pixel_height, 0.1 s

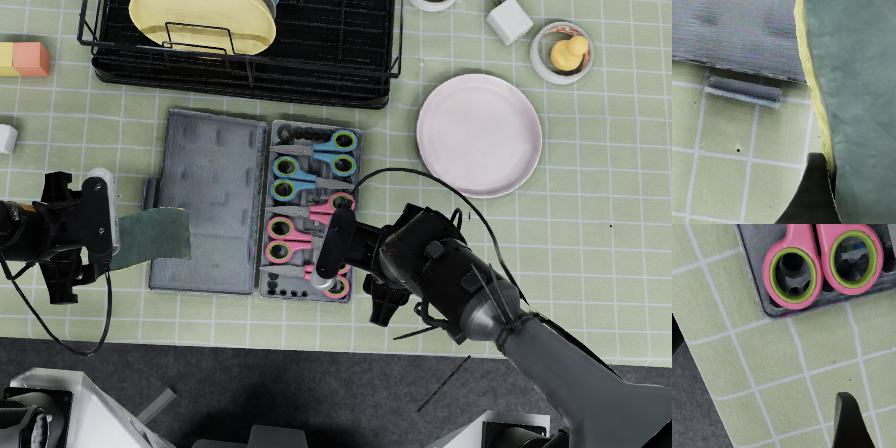R 133 777 67, 1 100 0, 32 0 95, 37. L -213 766 91, 35 94 2, 10 -1 -99, 53. Camera 864, 9 98 15, 100 -9 0

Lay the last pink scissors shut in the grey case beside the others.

R445268098499527501500 L103243097500500500460
